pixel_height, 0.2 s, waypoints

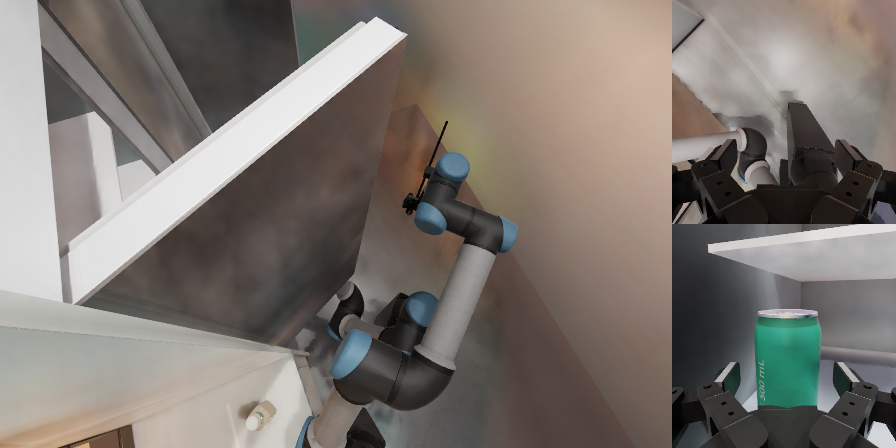R -406 1126 113, -75 0 -66, -66 0 75, 83. L 277 940 419, 0 100 0, 95 0 -31, 85. Camera 1546, 0 92 38, 100 0 0

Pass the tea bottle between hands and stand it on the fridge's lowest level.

R221315440500500500501 L423216605500500500501
